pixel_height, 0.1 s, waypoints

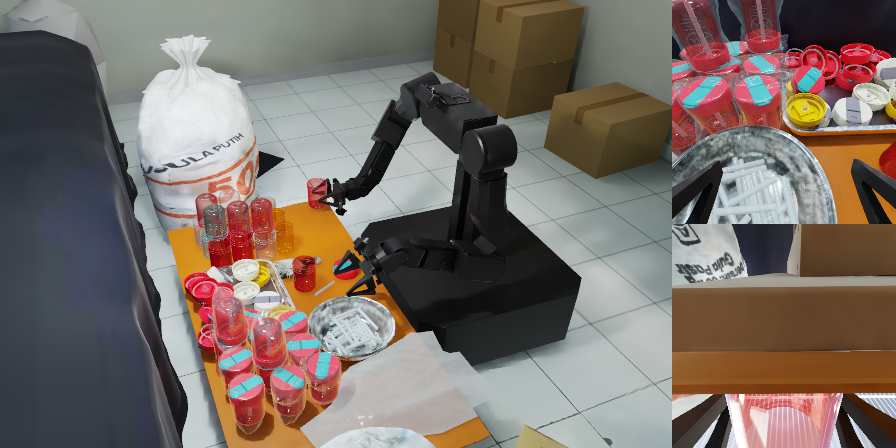R -66 1214 1957, -94 1 -35, 35 -1 -94, 69. L 22 1107 1333, -86 39 -33, -34 2 94, 99. Camera 1268, 0 56 83, 100 0 0

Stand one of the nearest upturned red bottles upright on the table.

R319197047501501499490 L344282161500500500499
